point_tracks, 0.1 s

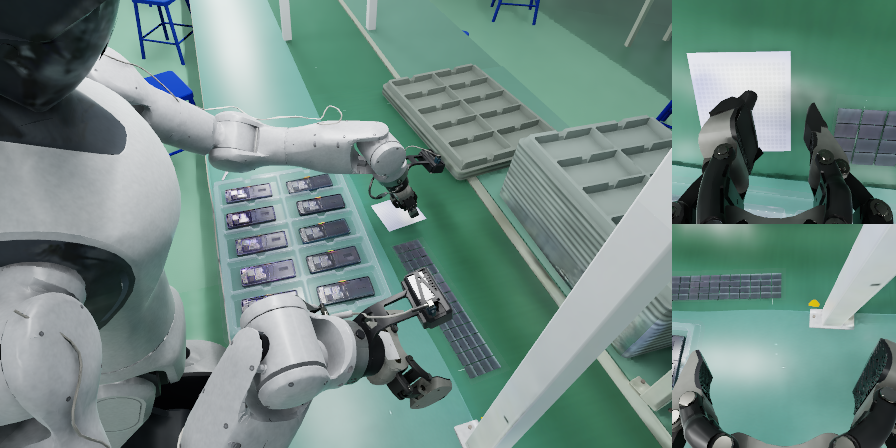R 125 184 627, 74 19 64, 35 71 -61, 121. L 190 -40 1124, 39 48 78, 41 67 -62, 35. Camera 845, 0 -68 -73
0: (364.3, 353.0, 0.550)
1: (401.6, 312.2, 0.670)
2: (448.3, 400.0, 0.583)
10: (396.6, 182.2, 1.030)
11: (415.7, 215.3, 1.107)
12: (404.5, 201.4, 1.141)

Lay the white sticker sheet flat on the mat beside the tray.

10: (394.8, 191.0, 1.049)
11: (413.3, 223.3, 1.126)
12: (402.3, 209.4, 1.160)
